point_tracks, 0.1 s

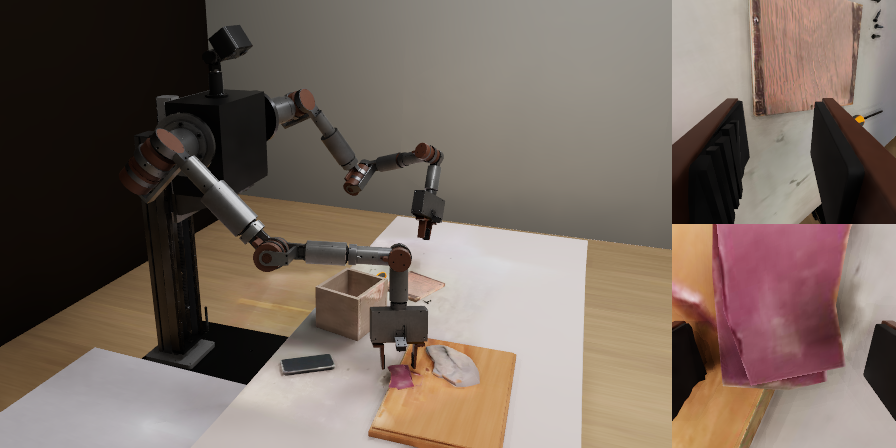R 160 358 1624, 1 99 12, -100 1 -6, 72. L 308 39 2202, -17 97 -15, -61 -22 -76, 26. Camera 936, 0 -94 -34
0: (398.5, 317.5, 1.609)
1: (415.9, 362.3, 1.627)
2: (380.5, 363.3, 1.621)
10: (429.2, 202.0, 2.220)
11: (420.6, 233.9, 2.185)
12: (427.3, 236.6, 2.220)

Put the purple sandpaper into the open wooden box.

0: (398.2, 318.1, 1.610)
1: (415.8, 362.8, 1.627)
2: (380.5, 364.0, 1.622)
10: (429.2, 202.0, 2.220)
11: (420.6, 233.8, 2.185)
12: (427.3, 236.6, 2.220)
